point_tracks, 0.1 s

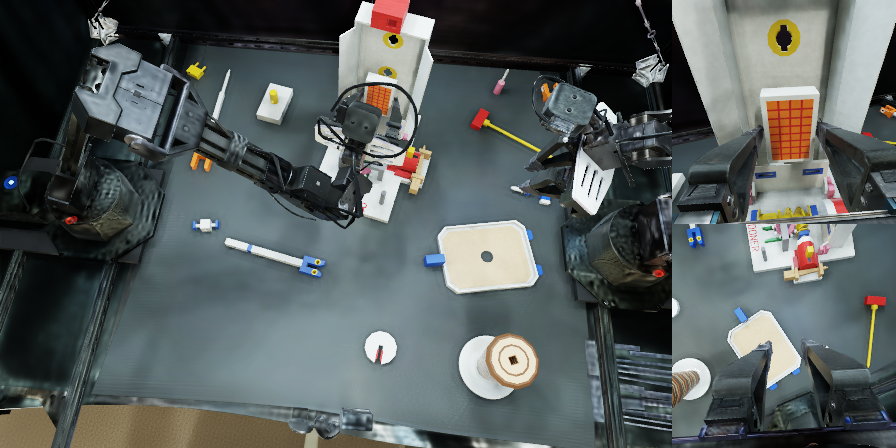R 279 -67 668, -49 11 86, 42 -84 35, 28. L 72 -214 791, 33 -87 36, 94 31 -12, 50. Camera 802, 1 -38 -93
0: (613.2, 158.1, 0.564)
1: (524.5, 190.9, 0.659)
2: (533.8, 164.0, 0.676)
10: (356.0, 156.7, 0.748)
11: (397.7, 104.8, 0.786)
12: (358.9, 93.5, 0.795)

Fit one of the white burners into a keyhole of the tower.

0: (613.1, 158.2, 0.564)
1: (524.3, 191.0, 0.659)
2: (533.8, 163.8, 0.676)
10: (356.2, 155.9, 0.749)
11: (386.2, 100.7, 0.790)
12: (370.7, 96.1, 0.793)
